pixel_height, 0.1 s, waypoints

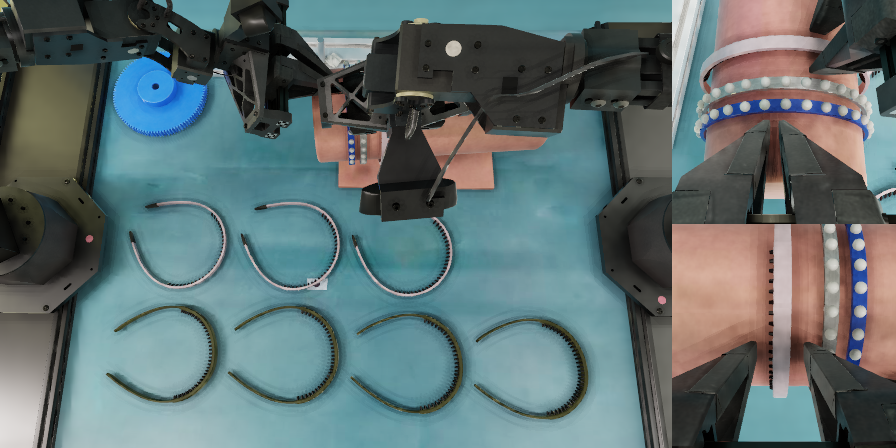R 47 483 270, -2 94 35, -100 1 -8, 26. L -20 479 302, 84 53 5, 5 1 -100, 0. Camera 690, -2 96 26, 100 2 0

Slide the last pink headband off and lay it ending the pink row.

R390107202500502499501 L326089198499501504500
